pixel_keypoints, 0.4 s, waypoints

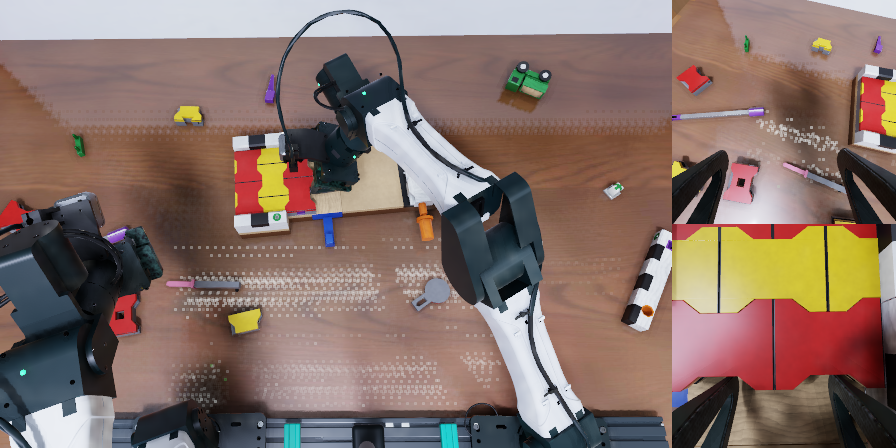R -36 -87 835, -47 34 82, -9 -94 34, 63. L -295 28 618, -23 -40 89, 94 -31 11, 79. Camera 794, -2 -35 -93

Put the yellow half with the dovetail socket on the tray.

R521372478487453480483394479 L250523515317457517239485519
